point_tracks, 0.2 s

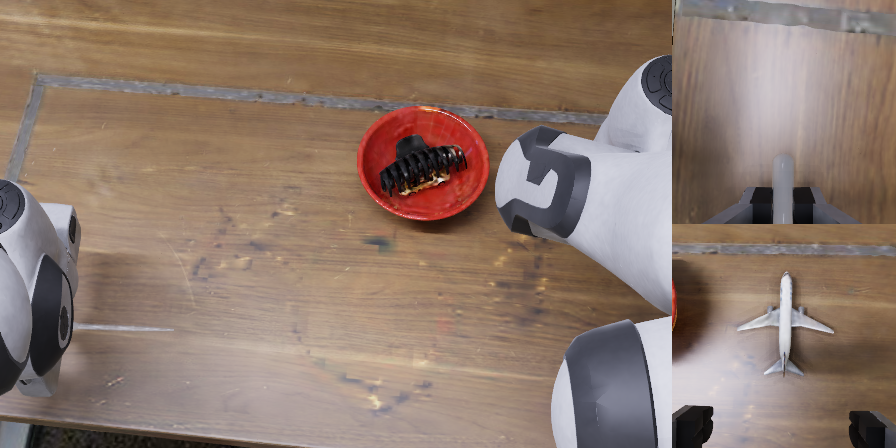R 301 -22 1137, 2 34 94, 100 8 -4, 78. L -313 114 1164, 0 45 89, 3 -89 45, 10. Camera 1135, 0 -46 -89
0: (632.9, 161.2, 1.025)
1: (561.3, 200.9, 1.139)
2: (649.3, 207.5, 1.135)
10: (34.3, 280.9, 1.057)
11: (64.2, 311.1, 1.171)
12: (60.2, 335.9, 1.157)

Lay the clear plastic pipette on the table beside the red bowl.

0: (632.9, 161.2, 1.025)
1: (561.1, 200.9, 1.140)
2: (649.5, 207.5, 1.135)
10: (84.9, 253.0, 1.071)
11: (106.1, 289.3, 1.183)
12: (109.0, 307.7, 1.172)
